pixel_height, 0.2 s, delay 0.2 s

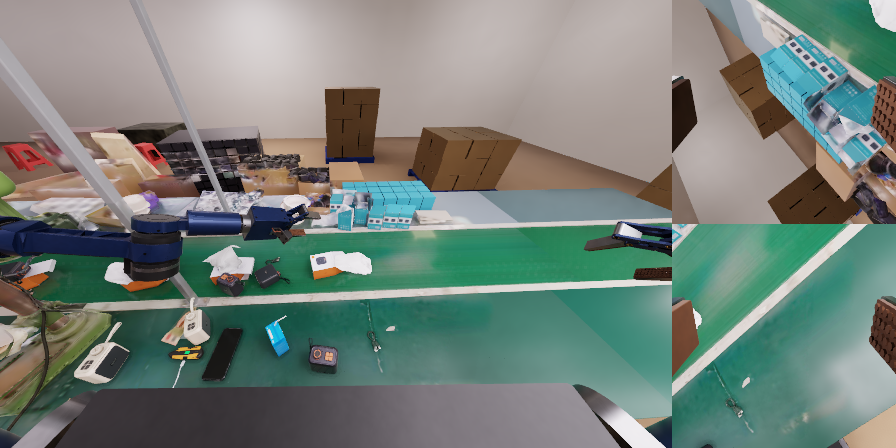R 510 267 233, 3 82 57, 78 34 -52, 75. L -71 340 431, 71 44 55, -58 81 10, 75. Base. Camera 760, 0 62 79, 100 0 0

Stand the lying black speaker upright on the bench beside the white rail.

R611260493500500500500 L312225420500500500500 B511494500
